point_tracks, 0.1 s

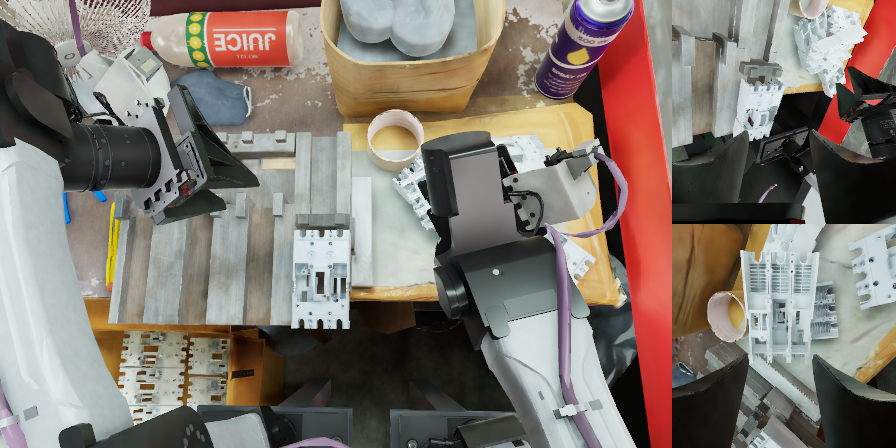R 151 -30 572, 35 -38 86, 49 85 17, 58. L -116 -40 499, 58 -11 80, 72 -39 -58, 57. Camera 706, -7 -23 -97
0: (443.2, 238.8, 0.469)
1: (443.4, 172.6, 0.565)
2: (471.4, 226.5, 0.578)
10: (123.9, 194.0, 0.403)
11: (251.0, 171.6, 0.477)
12: (209.8, 202.3, 0.521)

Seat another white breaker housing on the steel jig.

0: (445.9, 236.8, 0.464)
1: (450.6, 167.8, 0.556)
2: (477.8, 222.7, 0.571)
10: (124.6, 196.0, 0.402)
11: (251.4, 173.0, 0.477)
12: (210.4, 203.4, 0.520)
